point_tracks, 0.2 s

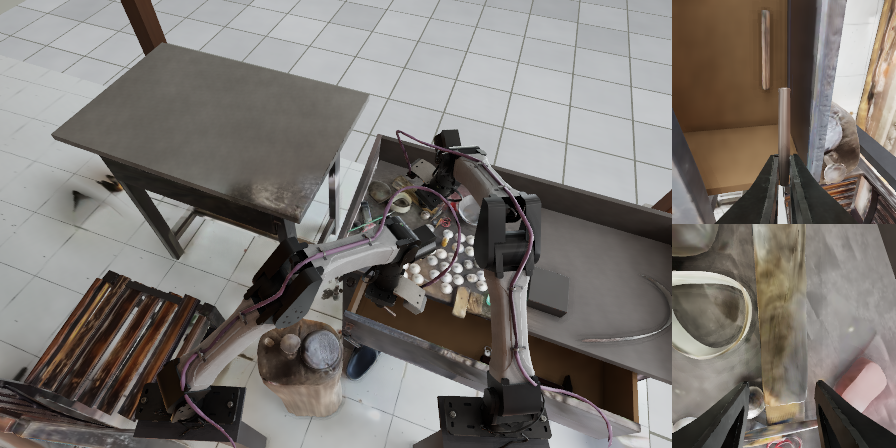R 260 -70 1065, -10 30 95, 76 -59 27, 43. L 108 187 910, -4 68 73, -38 66 -64, 7. Camera 881, 0 -57 -82
0: (444.2, 181.8, 0.951)
1: (420.4, 205.7, 1.056)
2: (435.9, 192.9, 1.074)
10: (387.8, 272.4, 0.823)
11: (379.0, 306.2, 0.902)
12: (382.5, 297.3, 0.919)

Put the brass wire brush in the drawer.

0: (443.0, 185.0, 0.963)
1: (419.5, 207.2, 1.070)
2: (435.5, 194.3, 1.085)
10: (385.2, 279.1, 0.851)
11: (377.0, 310.5, 0.932)
12: (379.4, 304.1, 0.945)
